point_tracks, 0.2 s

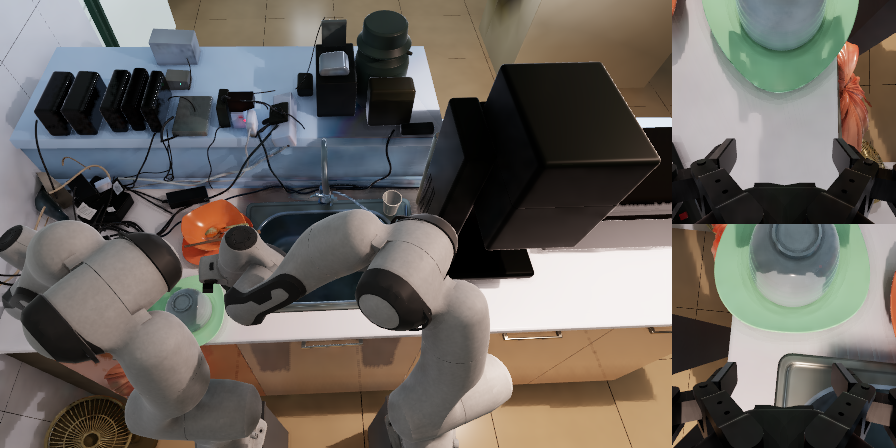R -294 202 1159, -27 53 81, -13 -85 51, 84. L -631 204 1140, 19 53 83, 1 84 -54, 84. Camera 1400, 1 -53 -85
0: (234.5, 277.8, 1.062)
1: (231.6, 313.7, 1.132)
2: (231.6, 279.0, 1.185)
10: (77.5, 279.5, 1.041)
11: (102.5, 315.7, 1.112)
12: (113.3, 280.6, 1.169)

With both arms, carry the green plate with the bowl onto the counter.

done
